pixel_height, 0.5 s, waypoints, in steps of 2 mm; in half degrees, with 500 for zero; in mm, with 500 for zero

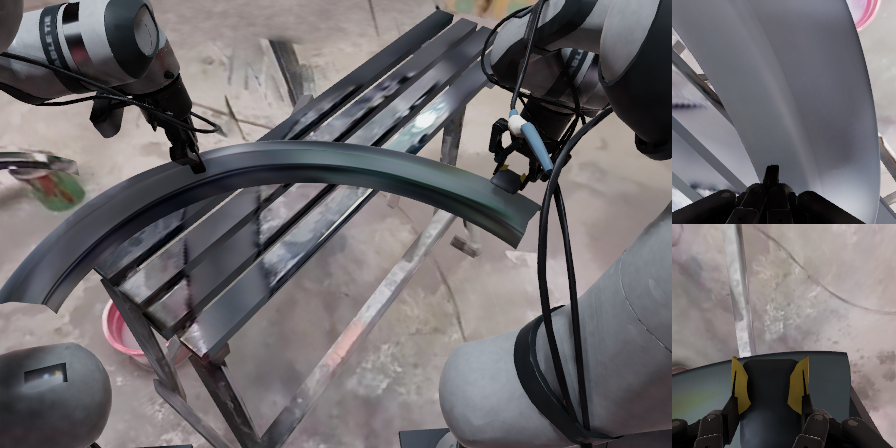R 353 621 624, -9 100 -2, 76 5 -64, 52. L -216 586 593, 20 98 -3, -18 7 98, 0. Camera 1602, 3 78 63, 100 -4 0

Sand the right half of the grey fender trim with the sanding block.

R520170501500498501459 L200175500497500500500
